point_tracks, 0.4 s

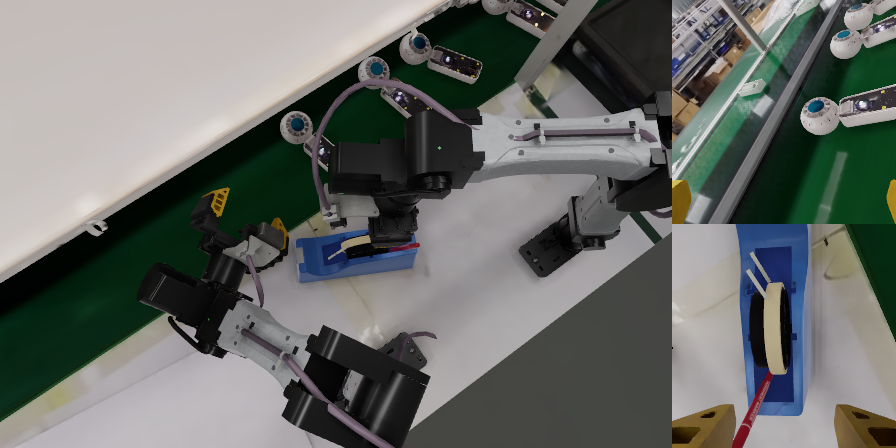R 65 -9 728, -15 31 94, -11 -95 29, 46. L -137 -22 759, 28 -87 40, 73 47 50, 93. Camera 896, 0 -23 -97
0: (400.7, 188.9, 0.615)
1: (381.5, 239.0, 0.718)
2: (375.8, 198.4, 0.738)
10: (221.8, 279.3, 0.711)
11: (278.5, 226.7, 0.787)
12: (220.0, 192.6, 0.731)

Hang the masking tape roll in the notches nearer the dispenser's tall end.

0: (402.1, 190.1, 0.610)
1: (382.4, 241.8, 0.712)
2: (375.9, 200.7, 0.732)
10: (221.9, 279.3, 0.711)
11: (278.7, 226.8, 0.787)
12: (219.9, 192.5, 0.731)
